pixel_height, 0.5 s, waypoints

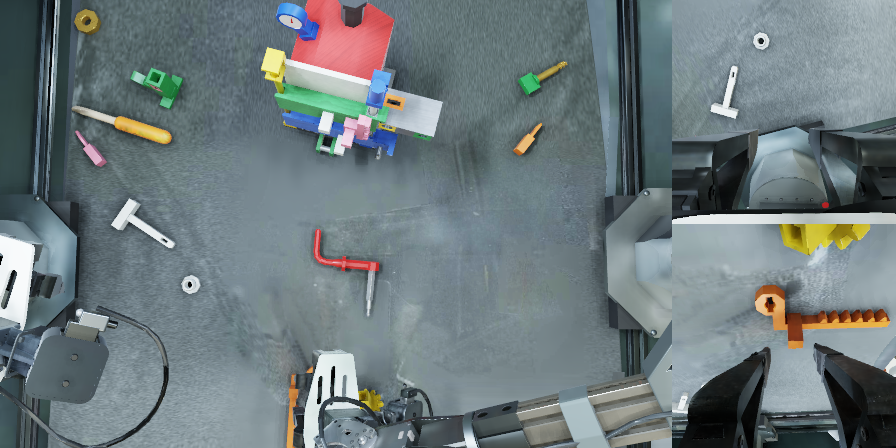R -53 667 -176, -38 92 4, -6 1 -100, 33. L -296 498 -48, 1 100 0, -28 0 -96, 37. Camera 719, -1 100 8, 100 1 0

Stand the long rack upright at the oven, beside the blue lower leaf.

R296393026499500501501 L049311220500500500501
